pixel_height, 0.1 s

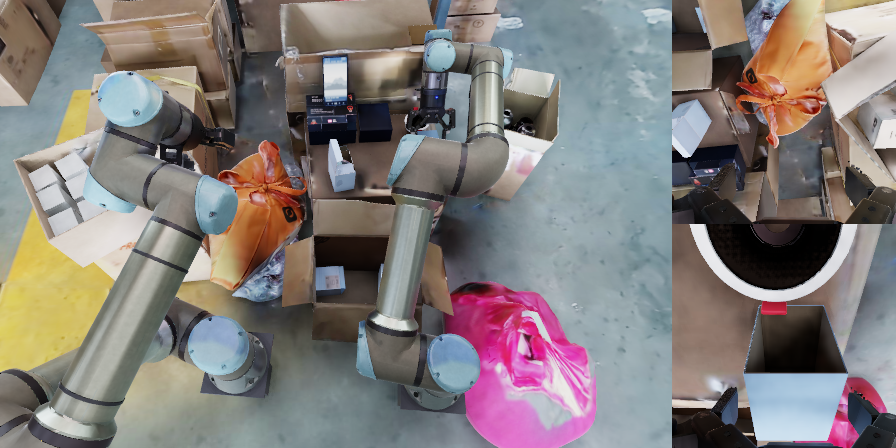R 311 987 853, 4 84 -54, 100 0 7, 88. L -269 671 573, 4 87 49, -100 1 7, 88. Camera 1403, 1 87 49, 100 -1 0

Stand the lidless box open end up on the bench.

R429145411500499500500
